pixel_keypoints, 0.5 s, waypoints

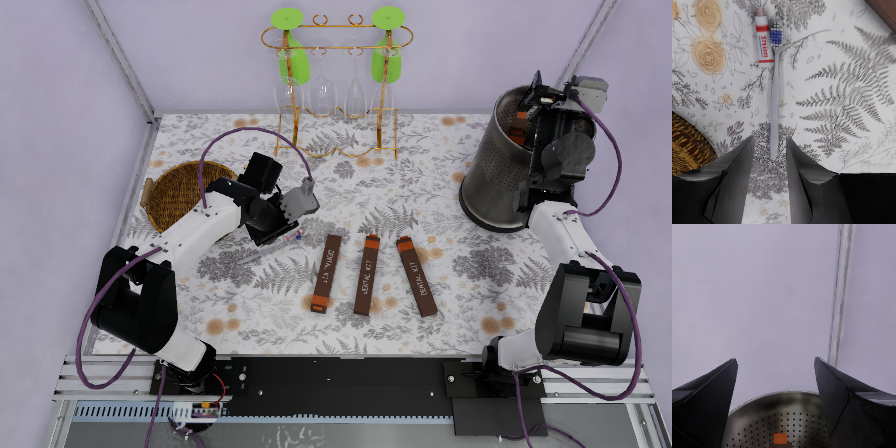R 404 -268 785, 19 -98 5, 98 18 -12, 61. L -151 25 975, 26 23 94, 43 84 -33, 25. Camera 943, -1 -50 -86

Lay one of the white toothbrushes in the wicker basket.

R708377500694278501743287500 L424500583444544563436519571
